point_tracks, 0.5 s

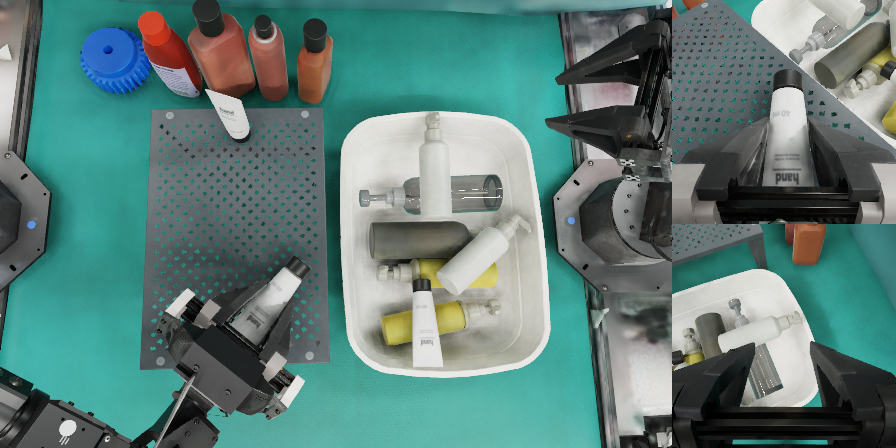R 232 -124 458, -72 -14 69, 35 -92 18, 45. L -72 85 516, 46 -60 66, 78 63 1, 30. Camera 691, 5 -18 -98
0: (723.4, 92.5, 0.376)
1: (559.4, 128.1, 0.453)
2: (576.3, 71.3, 0.464)
10: (202.3, 388.2, 0.437)
11: (289.6, 313.3, 0.516)
12: (255.0, 285.8, 0.515)

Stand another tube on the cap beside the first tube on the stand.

0: (723.5, 92.6, 0.376)
1: (559.4, 128.4, 0.452)
2: (576.4, 71.3, 0.464)
10: (184.7, 333.2, 0.369)
11: (260.5, 261.6, 0.470)
12: (243.8, 251.7, 0.471)
